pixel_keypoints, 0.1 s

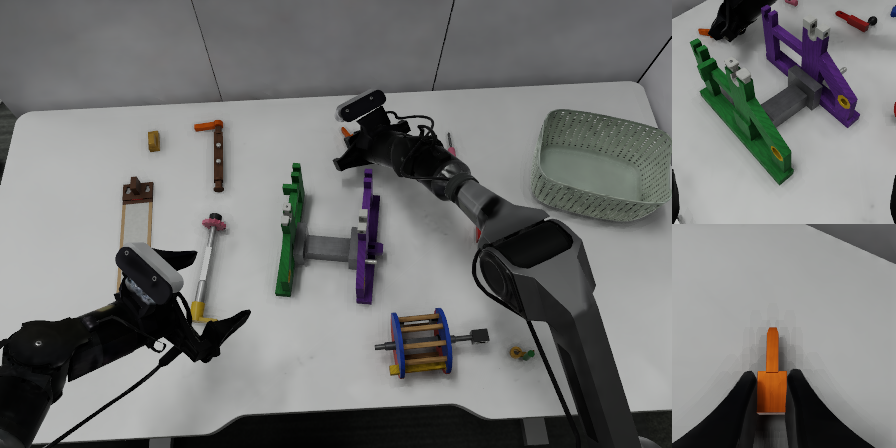R 33 -150 1007, -39 -24 89, 83 -50 23, 13. L -152 79 695, 60 -24 76, 68 65 -33, 99. Camera 861, -2 -43 -90

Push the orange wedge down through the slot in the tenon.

R550380488515373490524365488 L307629512419639515362530512
